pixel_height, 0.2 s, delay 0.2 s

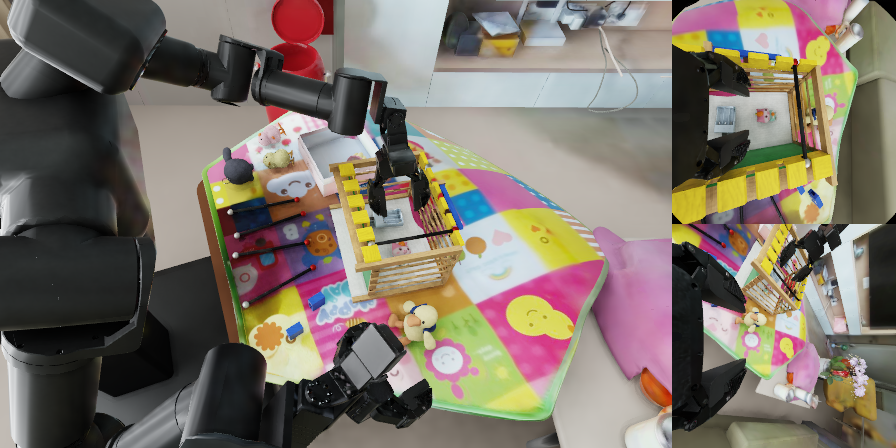R 123 676 194, 66 60 46, 58 -1 -81, 82. L 156 785 563, 17 91 -38, -98 13 -13, 65. Camera 915, 0 83 56, 100 0 0

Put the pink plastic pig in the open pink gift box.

L400233077500500501501
